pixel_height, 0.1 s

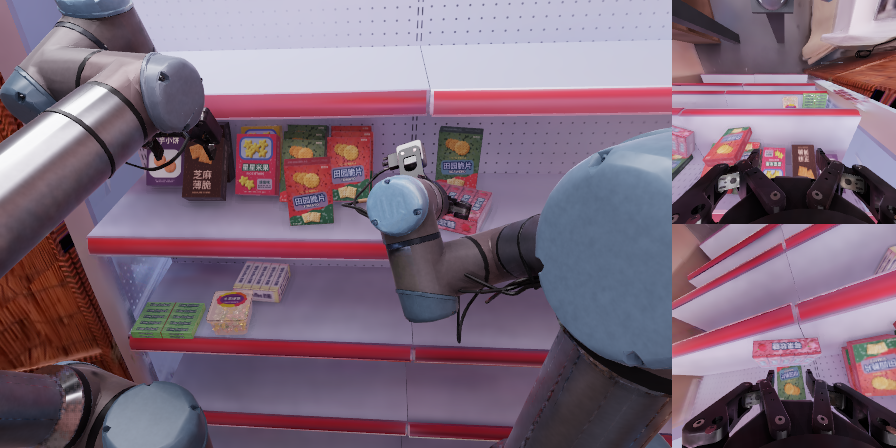R 170 453 770, 35 46 82, -90 -9 44, 52. L -269 333 748, 6 88 47, -99 1 11, 87. Camera 540, -2 54 84, 100 4 0

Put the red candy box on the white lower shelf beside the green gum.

R450187106499505489501 L187156206500500500501
